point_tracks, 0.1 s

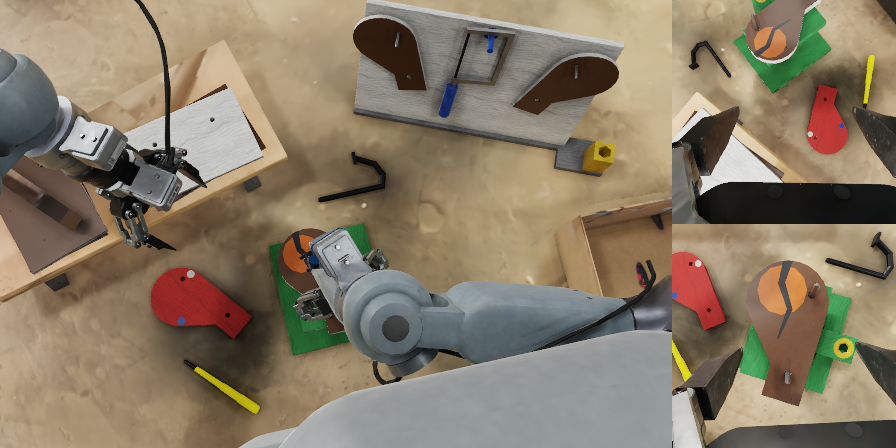R -5 78 1008, -19 -5 98, 84 -53 14, 94. L -197 -9 936, 46 39 80, -39 90 -21, 92. Camera 1191, 0 -23 -97
0: (350.2, 290.4, 0.891)
1: (299.2, 299.5, 1.000)
2: (365.2, 257.0, 1.016)
10: (126.6, 177.9, 0.840)
11: (170.7, 255.4, 0.924)
12: (207.2, 180.5, 0.948)

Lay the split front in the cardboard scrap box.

0: (347.3, 295.4, 0.891)
1: (296.9, 304.7, 1.001)
2: (361.4, 260.7, 1.017)
10: (126.5, 178.1, 0.840)
11: (170.4, 255.9, 0.924)
12: (207.2, 180.2, 0.948)
